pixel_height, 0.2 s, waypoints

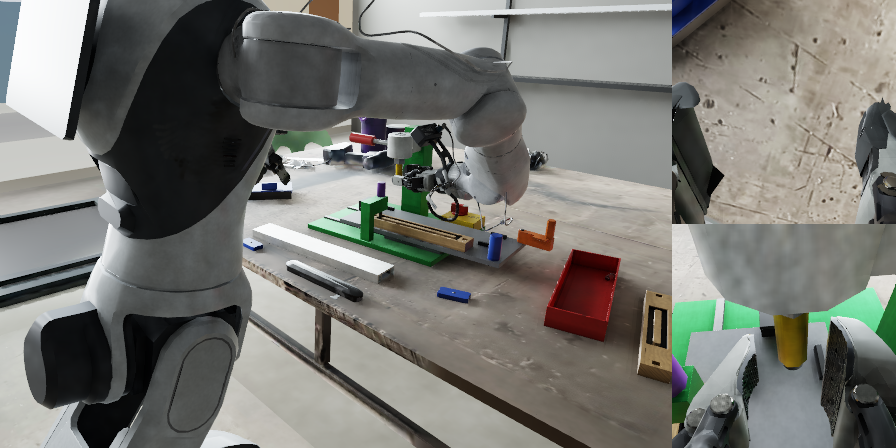R 150 314 1117, -70 16 70, 71 0 71, 35. L -167 363 1278, 28 88 39, 87 -6 -49, 74. Camera 445, 0 36 93, 100 0 0

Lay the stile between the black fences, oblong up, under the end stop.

R400178131500500500501 L274184081501528497501
